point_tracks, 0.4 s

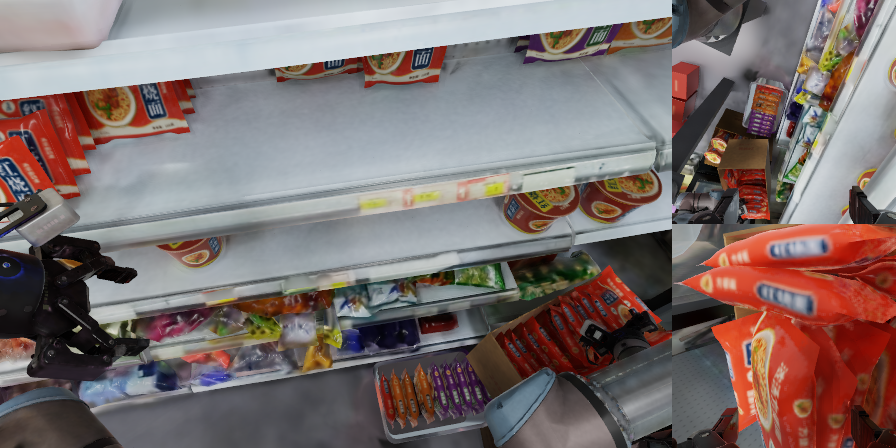R 743 261 1000, 42 -18 89, -66 61 44, 88. L -229 99 435, 48 30 82, -40 -76 51, 87. Camera 511, -4 -55 -84
0: (627.0, 342.7, 0.894)
1: (634.9, 311.4, 0.977)
2: (595.3, 331.5, 1.024)
10: (15.5, 295.1, 0.336)
11: (132.7, 271.7, 0.462)
12: (145.0, 353.0, 0.407)

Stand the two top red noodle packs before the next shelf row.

0: (627.2, 343.2, 0.891)
1: (635.2, 311.8, 0.974)
2: (595.5, 331.9, 1.021)
10: (15.6, 295.1, 0.336)
11: (132.7, 271.6, 0.462)
12: (145.1, 353.2, 0.407)
